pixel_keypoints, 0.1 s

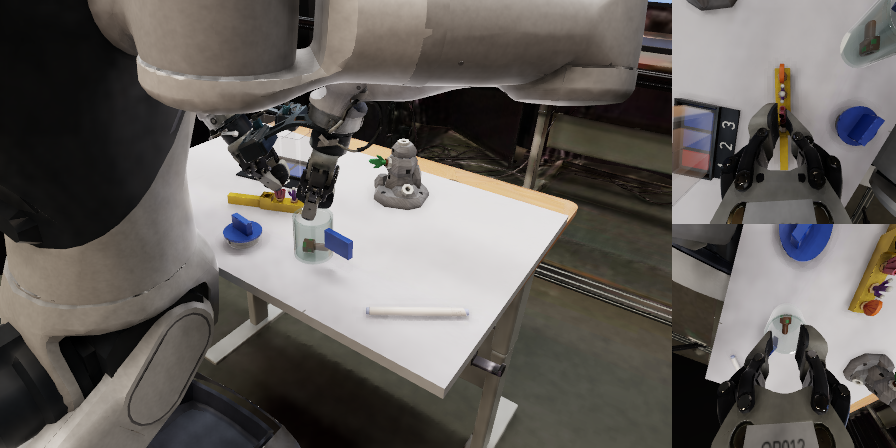R -40 -22 809, -25 81 53, 13 -52 85, 32. L -107 -71 956, 56 77 31, -24 51 -83, 7. Camera 490, 0 -85 -53

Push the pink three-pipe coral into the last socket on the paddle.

R494377500472493497478466502 L403365503440447506444441500
